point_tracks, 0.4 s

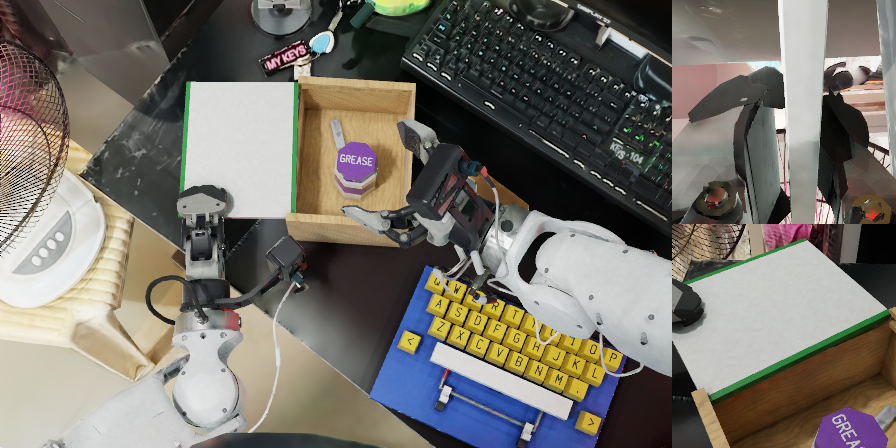R 37 -62 901, -84 -48 24, 53 -82 22, 105. L -163 -35 1036, -6 -95 30, 2 30 95, 8. Camera 1079, 0 -26 -97
0: (468.4, 219.7, 0.872)
1: (339.5, 213.6, 0.887)
2: (400.2, 120.0, 0.915)
10: (206.3, 290.6, 1.000)
11: (206.4, 199.6, 1.049)
12: (202.6, 192.3, 1.023)

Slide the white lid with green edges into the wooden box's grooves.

0: (468.3, 219.7, 0.872)
1: (339.4, 213.7, 0.887)
2: (400.2, 120.1, 0.915)
10: (212.7, 287.9, 1.001)
11: (216.6, 195.7, 1.046)
12: (214.3, 190.4, 1.026)
